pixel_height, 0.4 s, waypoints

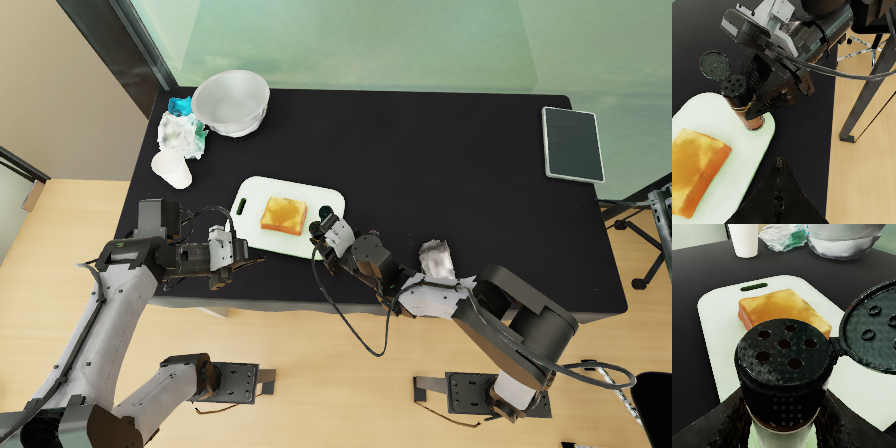R -45 734 282, -71 35 61, 65 -1 76, 37. L -157 637 198, 84 51 18, 17 8 -98, 0. Camera 805, -1 92 39, 100 1 0

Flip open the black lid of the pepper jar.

R318232071505503506463 L259264170492500497500
